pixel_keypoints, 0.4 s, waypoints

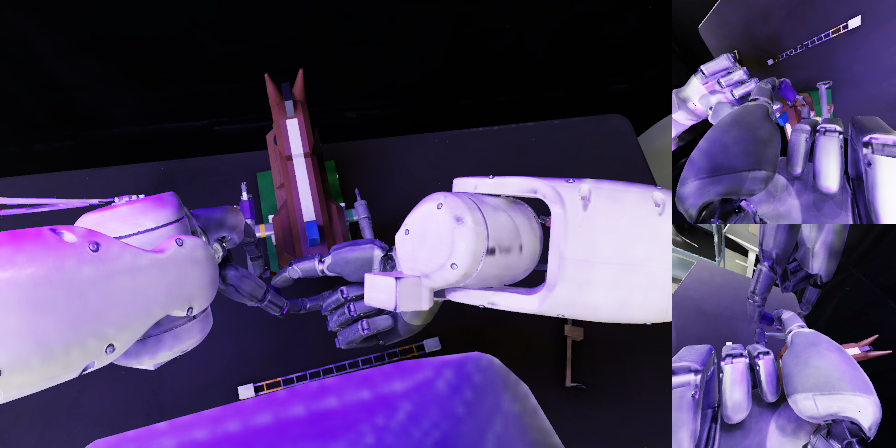R -53 75 591, -99 13 6, -14 -73 -67, 30, tips -49 -72 195, -46 -113 199, -27 -77 97, -7 -80 92, 12 -87 82. L -76 74 592, 37 62 70, -47 -52 71, 55, tips -52 61 191, -52 132 198, -27 81 96, -7 82 90, 12 88 79. Camera 798, 0 -42 -91

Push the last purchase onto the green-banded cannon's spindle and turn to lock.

R556585500449626498441586503t500500500i500500500 L370500500419577493441629508t500500500i500500500m500500500
